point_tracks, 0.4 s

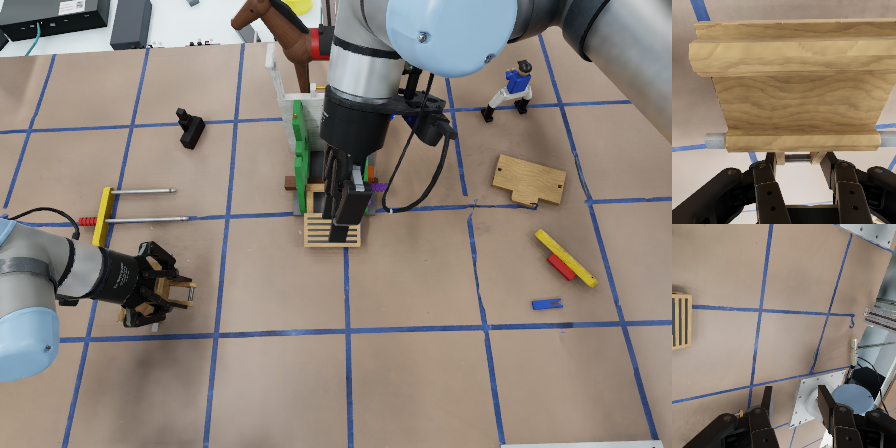R -2 -1 546, -17 81 56, 18 58 -79, 43. L -270 121 753, 48 32 82, 5 -94 33, 41. Camera 791, -5 -40 -91
0: (352.3, 135.0, 0.480)
1: (330.3, 209.1, 0.572)
2: (339.2, 238.2, 0.521)
10: (119.8, 278.5, 0.655)
11: (184.2, 276.0, 0.764)
12: (178.2, 310.8, 0.743)

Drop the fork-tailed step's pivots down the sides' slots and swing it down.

0: (352.2, 135.1, 0.479)
1: (330.3, 209.2, 0.572)
2: (339.4, 238.5, 0.521)
10: (138.6, 282.2, 0.637)
11: (197.1, 287.7, 0.743)
12: (194.5, 299.9, 0.738)
